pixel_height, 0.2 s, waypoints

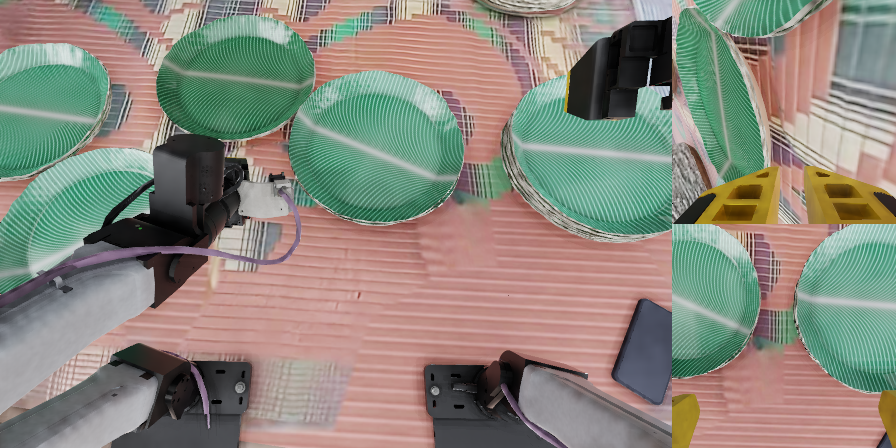R 273 250 217, 1 88 48, 100 -1 -1, 94. L -163 477 262, 6 66 75, -4 75 -66, 12. Camera 557, -2 94 35, 100 2 0

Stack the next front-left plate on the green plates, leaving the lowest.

R639094307500500500501 L223150075505489501501
